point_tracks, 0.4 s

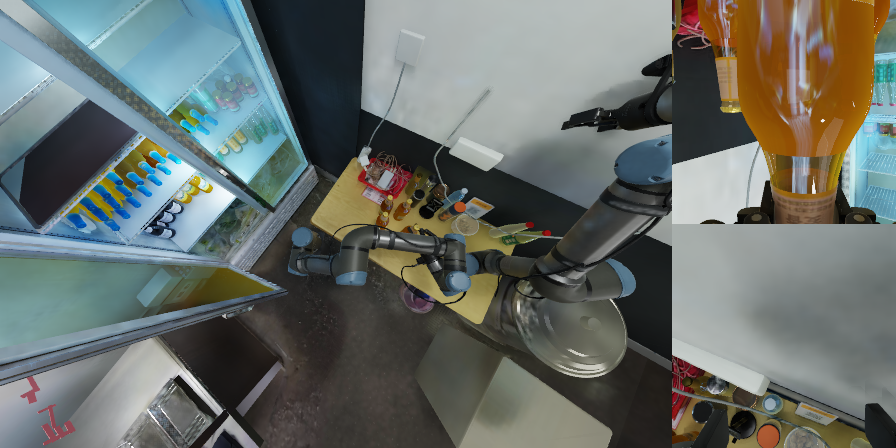R 712 -281 546, 15 -22 96, 98 13 -12, 88. L 370 18 903, -40 -84 36, -91 42 -3, 35. Camera 1226, -9 -25 -96
0: (639.0, 112.8, 0.431)
1: (560.0, 126.1, 0.553)
2: (602.3, 128.6, 0.540)
10: (427.4, 250.1, 0.861)
11: (408.0, 230.2, 0.903)
12: (418.2, 225.4, 0.904)

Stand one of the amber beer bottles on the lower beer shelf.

0: (639.0, 112.8, 0.431)
1: (560.0, 126.1, 0.553)
2: (602.2, 128.6, 0.540)
10: (420.6, 257.8, 0.846)
11: (403.5, 236.2, 0.889)
12: (407.2, 234.3, 0.890)
